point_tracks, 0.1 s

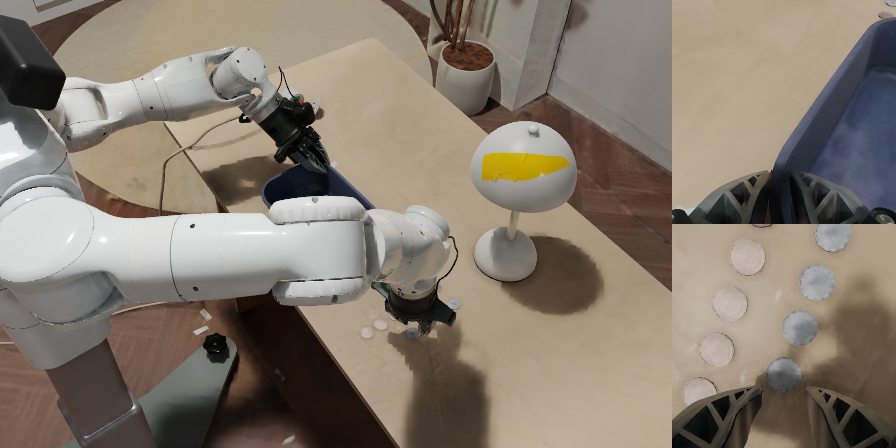R 132 176 1280, 8 58 81, 85 39 -36, 33. L -28 -116 1509, 65 68 33, -36 66 -65, 11. Camera 1086, 0 -67 -74
0: (412.4, 291.1, 1.183)
1: (398.7, 319.3, 1.290)
2: (425.6, 332.8, 1.271)
10: (282.7, 124.5, 1.469)
11: (319.5, 171.9, 1.499)
12: (325.1, 162.7, 1.519)

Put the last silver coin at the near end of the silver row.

0: (408.6, 271.7, 1.164)
1: (396.6, 301.0, 1.273)
2: (423.0, 315.8, 1.252)
10: (282.7, 124.5, 1.469)
11: (320.2, 170.8, 1.501)
12: (324.5, 163.8, 1.517)
